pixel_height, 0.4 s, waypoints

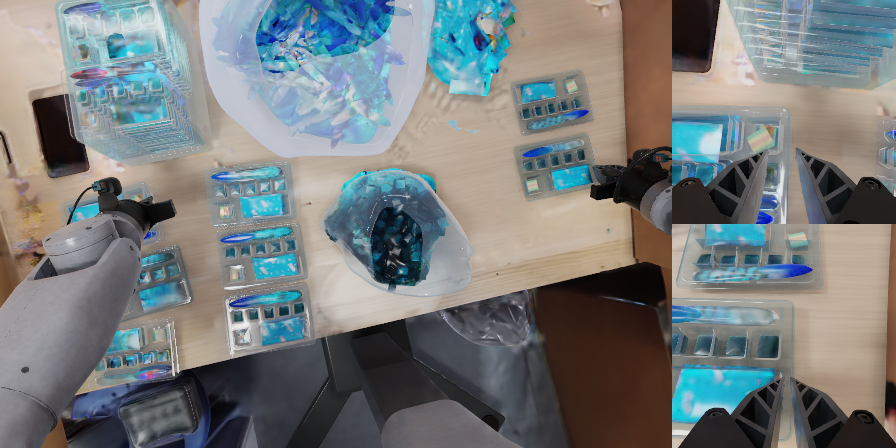R 565 849 159, -10 86 49, 98 -1 22, 4. L -280 808 74, -11 92 36, 96 0 29, 21. Camera 889, 6 100 6, 100 -7 0

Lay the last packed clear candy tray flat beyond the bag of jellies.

R597169037500500500496 L143206078500500500501
